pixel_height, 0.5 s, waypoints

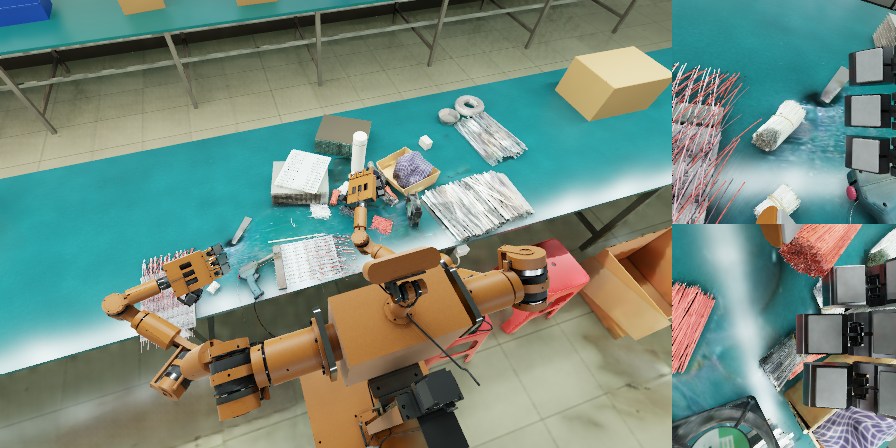R 144 1227 962, 37 93 -4, -79 28 -55, 25, tips -133 -53 131, -137 -96 121, -98 -111 122, -78 -137 109. L -486 1160 535, -45 84 30, 26 -20 95, 69, tips -133 55 132, -163 133 129, -138 161 127, -111 185 115. Camera 1281, 1 83 56, 100 -1 0

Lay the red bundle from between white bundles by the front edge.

R387230075499500501499t500500500i500500500m500500500r500500500 L205278118500500500499t500500500i500500500m500500500r500500500
